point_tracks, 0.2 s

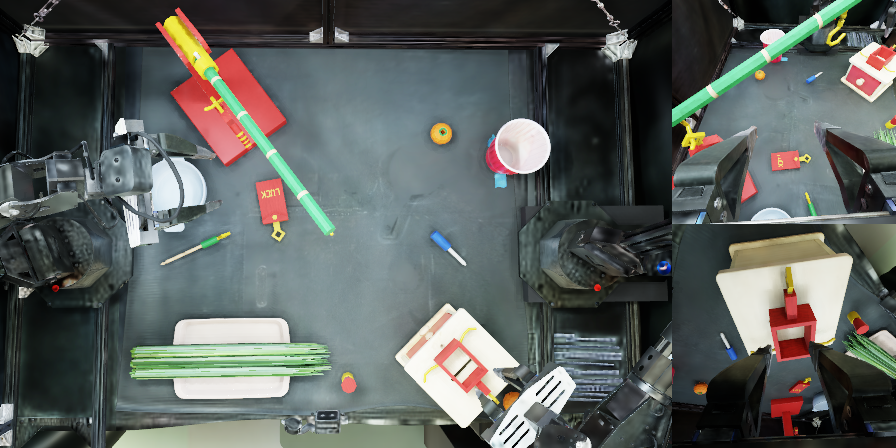R 247 256 810, -25 -5 97, -74 65 -16, 35. L -165 -58 665, 85 -9 52, 14 99 -6, 56. Camera 1005, 2 -6 -100
0: (538.7, 415.6, 0.694)
1: (502.5, 372.1, 0.815)
2: (478.7, 396.3, 0.806)
10: (111.3, 184.2, 0.602)
11: (213.7, 208.3, 0.663)
12: (206.4, 151.4, 0.667)

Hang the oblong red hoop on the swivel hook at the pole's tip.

0: (540.5, 429.9, 0.699)
1: (503.9, 380.5, 0.818)
2: (480.8, 404.8, 0.811)
10: (111.1, 184.3, 0.602)
11: (213.5, 208.5, 0.663)
12: (206.2, 151.2, 0.667)
